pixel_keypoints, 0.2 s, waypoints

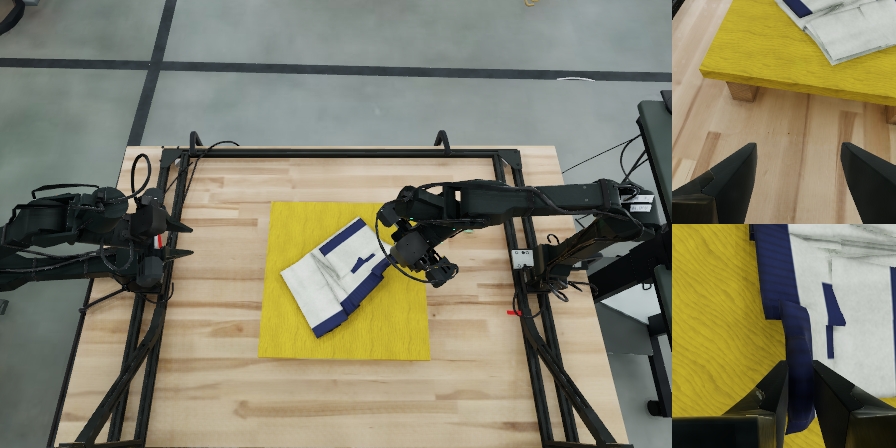R 125 70 908, -48 48 74, -62 -78 10, 12. L -302 35 876, 74 16 65, 16 90 -41, 44. Camera 1041, 0 -41 -91

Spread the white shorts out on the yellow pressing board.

R596510494562555495555544493 L289513500352546501352507498
